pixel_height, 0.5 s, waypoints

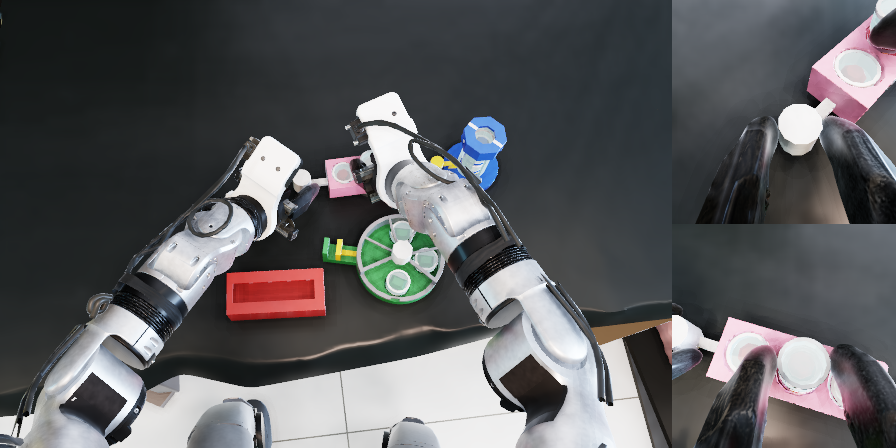R 43 666 329, -29 74 61, 91 2 41, 27. L -45 691 311, 48 59 64, 80 0 -60, 22. Camera 723, 0 94 35, 100 0 0

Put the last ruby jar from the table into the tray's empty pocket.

R373165052518499507473 L300183032500500500478
